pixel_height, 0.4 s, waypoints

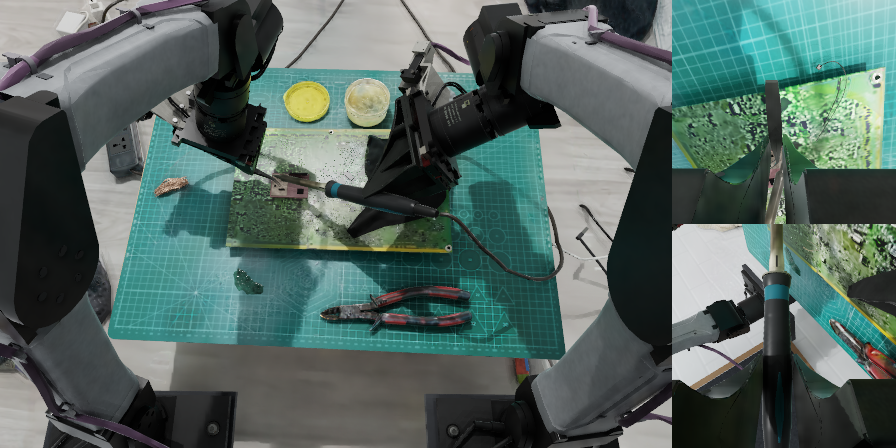R 43 501 238, -82 55 -14, 56 82 -8, 21. L -128 571 310, -24 97 4, 27 3 96, 8. Camera 631, -1 93 36, 100 1 0

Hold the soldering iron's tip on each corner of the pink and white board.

R375188133495504499479 L246165060500500498492
